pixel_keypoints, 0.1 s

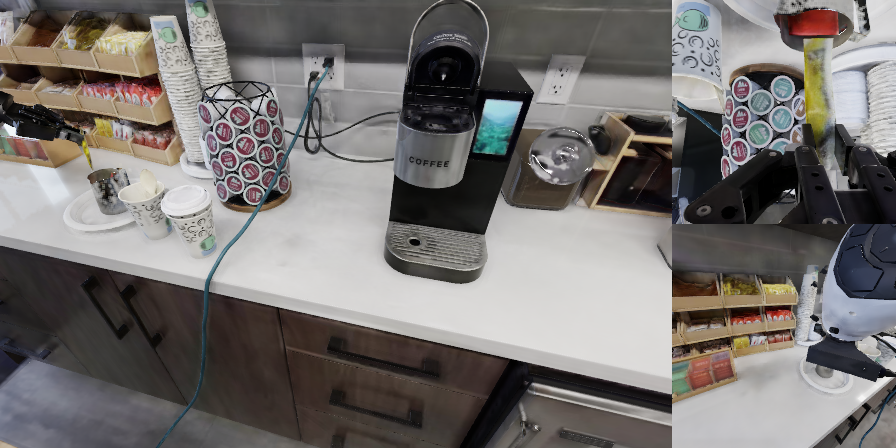R -569 -194 724, 76 27 60, -38 -55 74, 20. Camera 478, 0 -79 -61

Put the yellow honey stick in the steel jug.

R180349529250388538252383517
